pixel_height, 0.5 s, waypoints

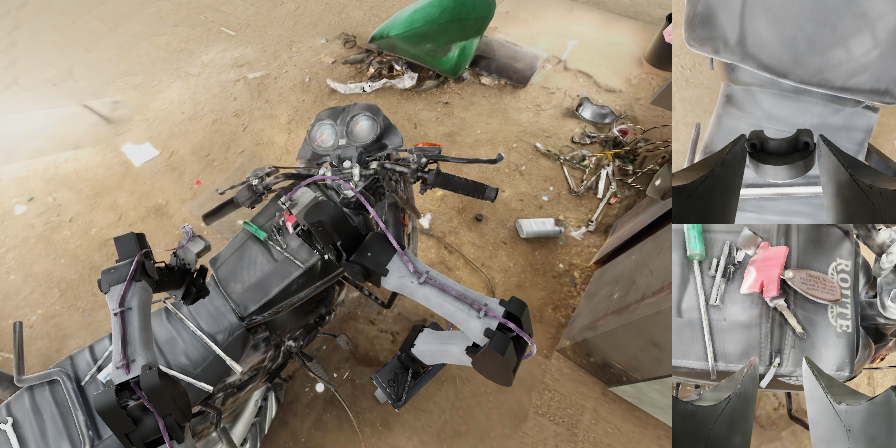R -45 727 412, -47 54 70, 71 -25 66, 30. L -339 865 327, 43 80 43, 78 -10 -61, 47. Camera 960, 0 86 51, 100 0 0

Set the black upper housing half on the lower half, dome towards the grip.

R316229233500500500501 L210283125488446493493
